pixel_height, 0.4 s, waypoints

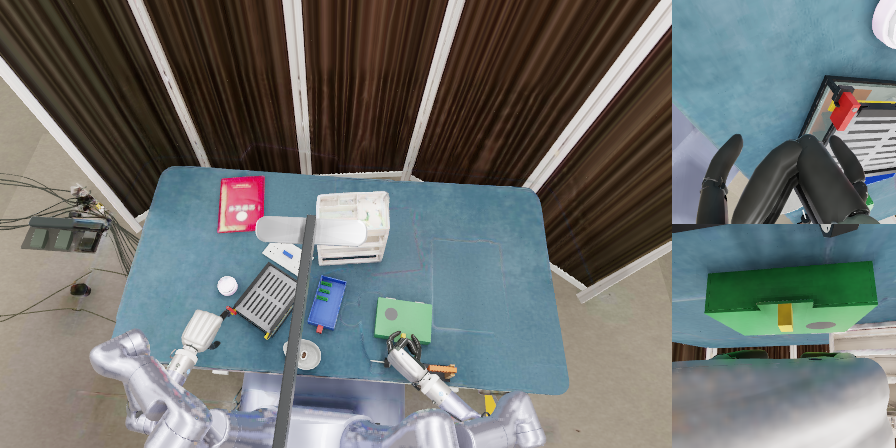R 214 1227 261, 20 55 81, -97 -1 25, 30, tips -14 96 114, -32 118 142, -31 74 86, -43 74 67, -58 71 57. L -322 1237 278, 47 88 8, 32 -25 91, 74, tips 26 82 133, 44 141 146, 34 77 77, 47 83 63, 62 81 51. Camera 1320, 1 89 45, 100 -1 0

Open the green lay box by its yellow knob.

R404335086505493493503t500500499i500500500 L220328100500500500505t500500500i500499500
